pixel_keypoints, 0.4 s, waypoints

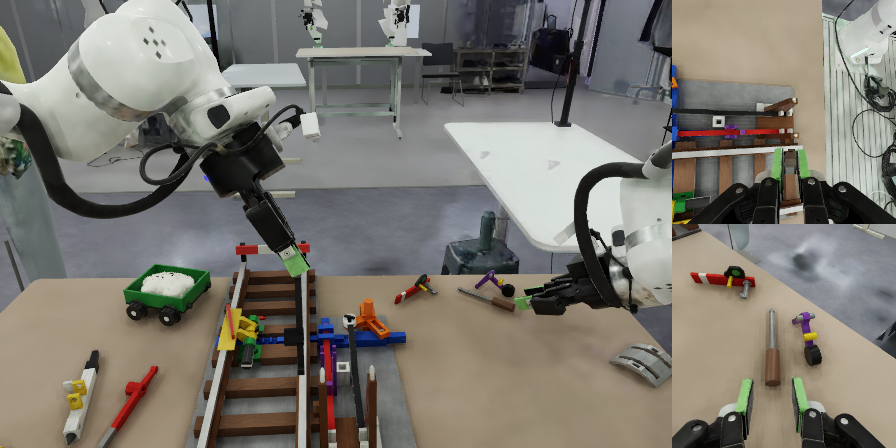R 351 137 905, -61 27 75, 68 -32 66, 33. L -47 50 603, 53 85 7, 5 5 -100, 11. Camera 557, -1 -90 -43

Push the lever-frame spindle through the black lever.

R729602540664625539675608533 L409436500461562509462559491
